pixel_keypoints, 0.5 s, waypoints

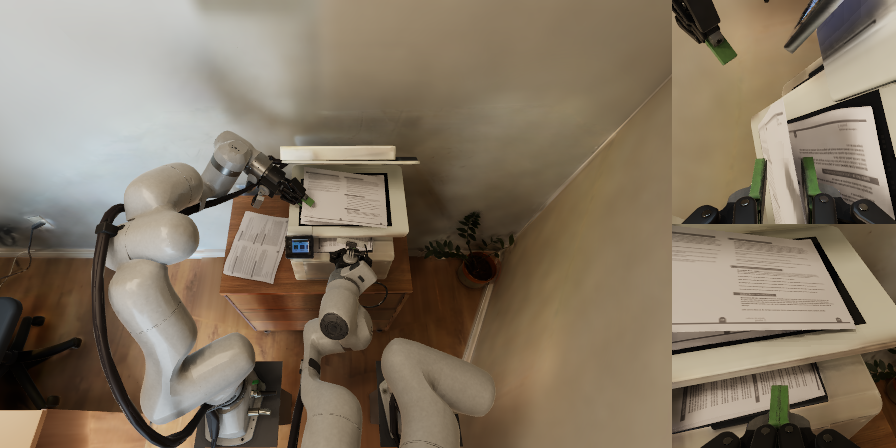R 55 72 1111, 17 -48 86, 98 15 -11, 0. L -92 -67 1183, 79 59 14, -38 30 87, 29. Camera 1348, 1 -48 -88

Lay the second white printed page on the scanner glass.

R498586572504546556510547556 L445443500467481524476477518
